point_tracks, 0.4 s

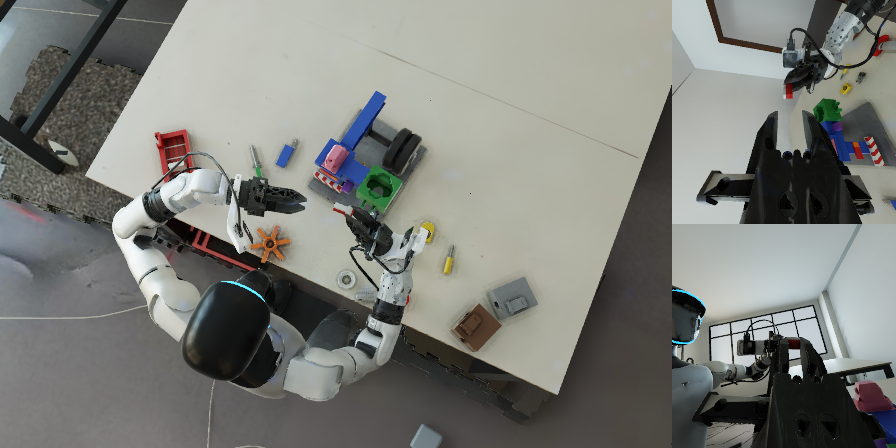R 29 -19 1128, -56 -55 -62, 35 -84 42, 16. L -67 -38 1120, 98 16 9, -14 40 91, 31. Camera 1398, 0 -23 -97
0: (385.1, 247.8, 1.203)
1: (348.7, 222.0, 1.121)
2: (355.2, 205.9, 1.136)
10: (234.2, 192.9, 1.110)
11: (298.4, 209.3, 1.144)
12: (300.9, 197.2, 1.097)

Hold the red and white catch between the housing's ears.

0: (385.0, 247.8, 1.203)
1: (350.0, 218.5, 1.124)
2: (353.6, 209.4, 1.133)
10: (241.8, 193.8, 1.112)
11: (305.7, 210.3, 1.146)
12: (308.6, 198.1, 1.099)
